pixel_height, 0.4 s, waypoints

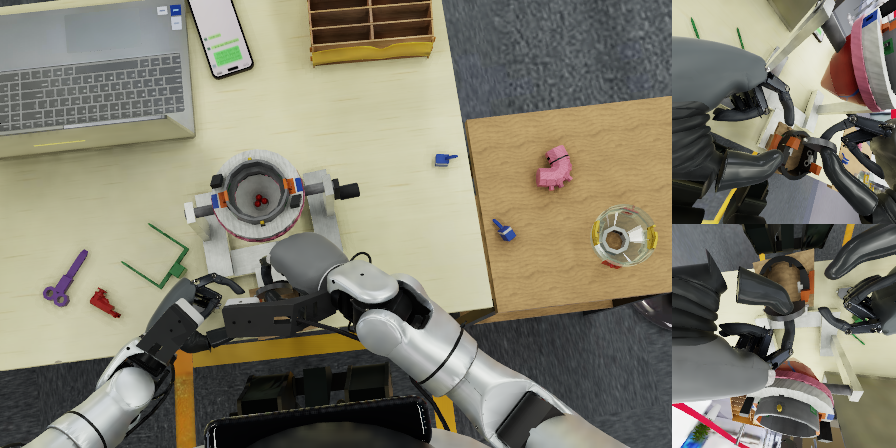R -95 1089 129, -48 85 -22, -20 14 97, 6, tips 64 101 102, 63 113 139, 46 91 76, 21 106 83, 1 113 79. L -140 1113 112, 98 21 5, 9 -20 -98, 33, tips 59 -105 104, 57 -138 125, 32 -104 59, 13 -114 66, -8 -116 61. Camera 1233, 0 98 20, 100 0 0

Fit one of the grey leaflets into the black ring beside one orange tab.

R268292143500500500494t500500500i500500500m500500500 L254304116500500500504t500500500i500501500
